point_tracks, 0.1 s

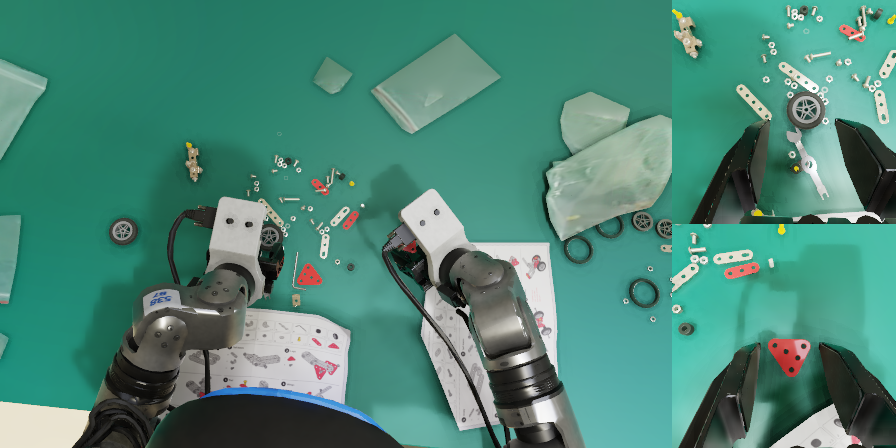R 93 22 730, -41 -27 87, 79 -59 19, 42. L -97 25 698, 12 -37 92, 98 18 -5, 46. Camera 723, 0 -28 -96
0: (466.1, 273.7, 0.625)
1: (390.4, 255.6, 0.724)
2: (427.2, 227.1, 0.736)
10: (227.9, 291.2, 0.587)
11: (283.1, 249.1, 0.696)
12: (230.1, 239.4, 0.699)

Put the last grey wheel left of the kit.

0: (466.3, 277.2, 0.628)
1: (391.9, 259.7, 0.728)
2: (428.5, 231.4, 0.739)
10: (232.2, 292.3, 0.587)
11: (287.5, 250.4, 0.695)
12: (235.1, 240.0, 0.699)
